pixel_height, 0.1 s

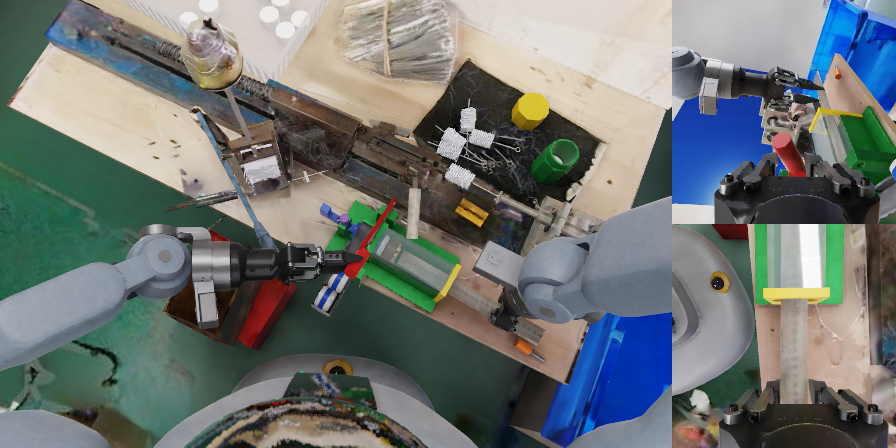R 274 969 114, 2 100 -1, 51 0 86, 30. L 28 868 178, 98 17 7, -16 98 -14, 31. Camera 1044, 0 96 27, 100 0 0

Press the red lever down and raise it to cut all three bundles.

R497310076500500500485 L350275146500502505494
